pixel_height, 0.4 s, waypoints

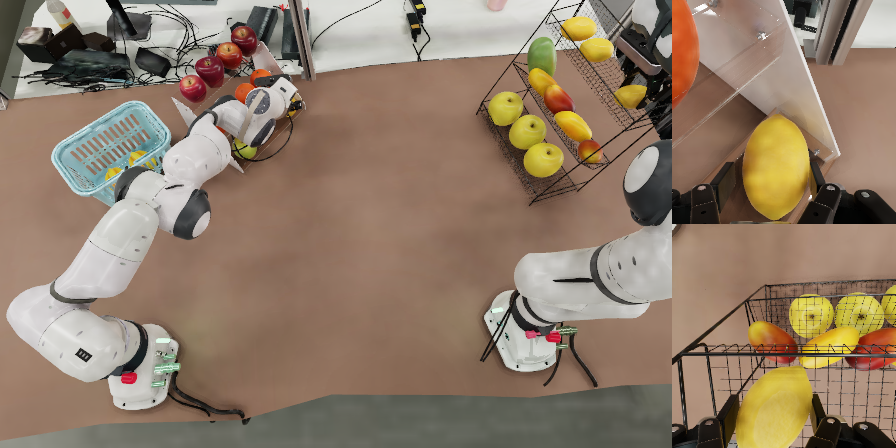R 722 765 672, 9 99 -8, -28 10 95, 62. L -198 1125 950, 10 79 60, 99 -14 2, 68. Camera 1158, -2 92 40, 100 2 0

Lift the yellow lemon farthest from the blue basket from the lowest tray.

R632097391499502500460 L289106042501501498500
